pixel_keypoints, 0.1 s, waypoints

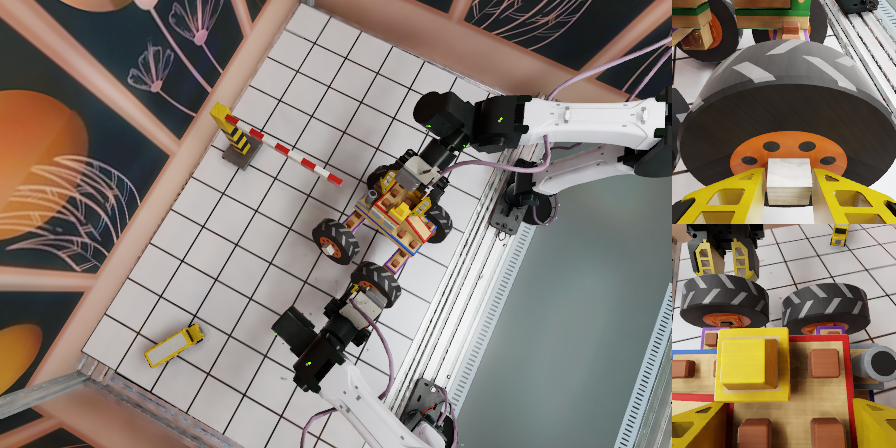R 128 -49 731, -57 72 39, -74 -66 13, 63. L 65 151 766, 55 -50 67, 75 65 -13, 20. Camera 924, 0 -18 -98

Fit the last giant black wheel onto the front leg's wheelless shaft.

R604396524578480536553447539 L502666500538613501528600499
